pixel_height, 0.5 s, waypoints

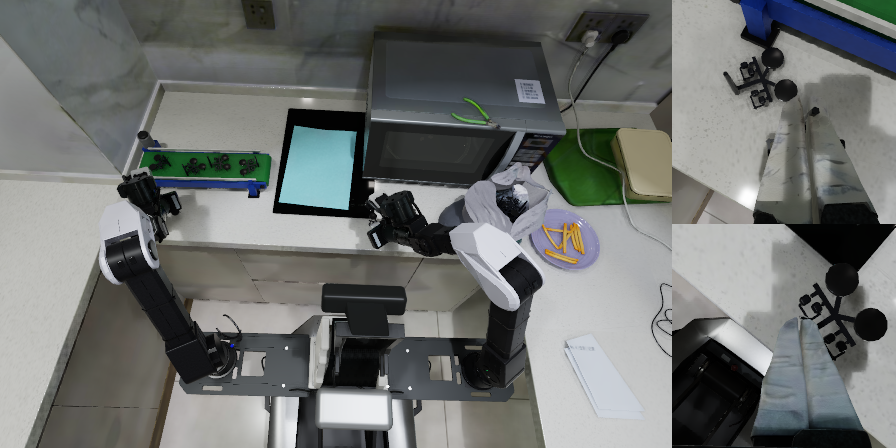R 123 871 445, -37 77 52, 82 0 58, 4. L -468 870 526, -29 63 72, 93 1 37, 4. Camera 970, 2 89 46, 100 -2 0

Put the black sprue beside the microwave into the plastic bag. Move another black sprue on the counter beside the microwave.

R426205175501534502496 L233205089500550500496
